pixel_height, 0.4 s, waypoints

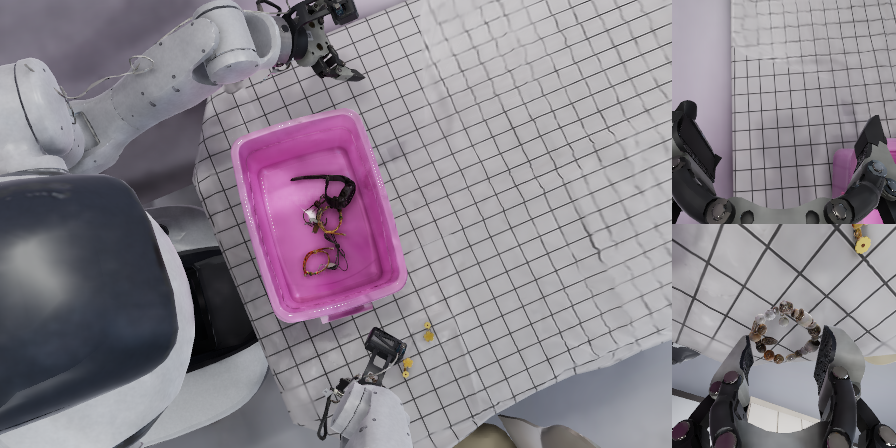R 70 1174 -178, 2 100 3, 88 0 -47, 58. L 40 992 429, 76 59 27, 34 0 -94, 121. Camera 1237, 2 99 12, 100 -2 0

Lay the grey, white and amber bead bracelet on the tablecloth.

R361389034500500500486 L350042245500502500500
